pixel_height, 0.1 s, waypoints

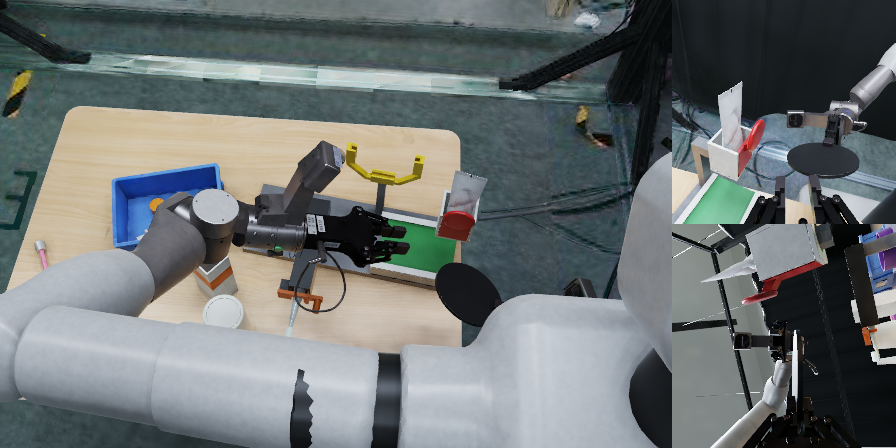R 233 944 392, -88 -31 36, -40 89 -22, 5. L 87 858 460, 96 28 5, 11 -21 -97, 21. Camera 1115, 0 87 49, 100 0 0

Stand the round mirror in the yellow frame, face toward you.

R500294200496498509495 L399239259511505501501
